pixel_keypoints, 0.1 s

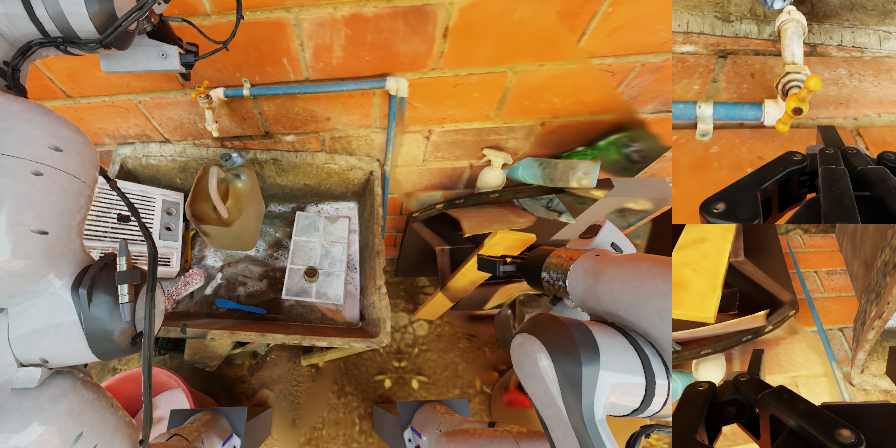R 337 71 600, -5 -3 100, -100 1 -4, 89. L -343 -341 669, -1 11 99, -100 3 -1, 0. Camera 950, 5 -46 -89

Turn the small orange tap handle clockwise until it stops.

L330238562355291552361290552
